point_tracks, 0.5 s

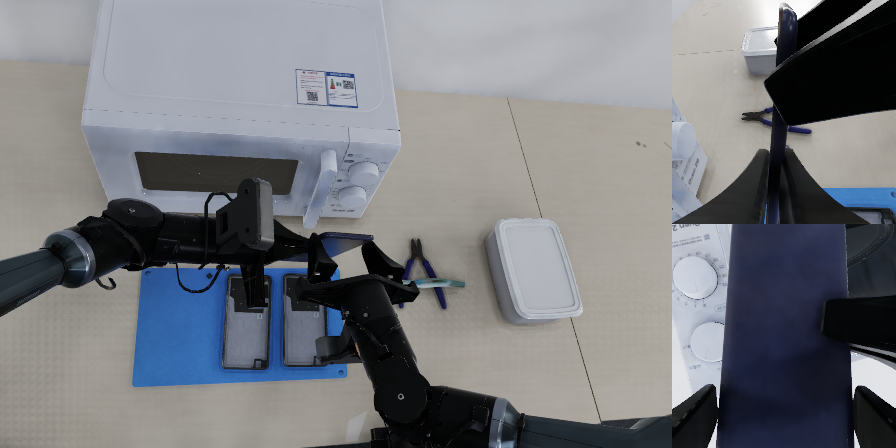R 8 33 691, -29 -70 65, -87 -8 -48, 74. L -46 32 719, 80 10 59, 7 96 -26, 6. Camera 867, 21 -42 -88
0: (373.3, 325.0, 0.613)
1: (372.2, 251.1, 0.714)
2: (309.8, 246.8, 0.669)
10: (219.0, 240.4, 0.649)
11: (302.3, 256.9, 0.716)
12: (301.3, 238.0, 0.723)

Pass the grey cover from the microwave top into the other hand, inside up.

0: (374.5, 330.3, 0.610)
1: (378.2, 255.7, 0.714)
2: (304.8, 251.0, 0.662)
10: (219.0, 240.4, 0.649)
11: (302.2, 254.6, 0.717)
12: (301.4, 240.2, 0.722)
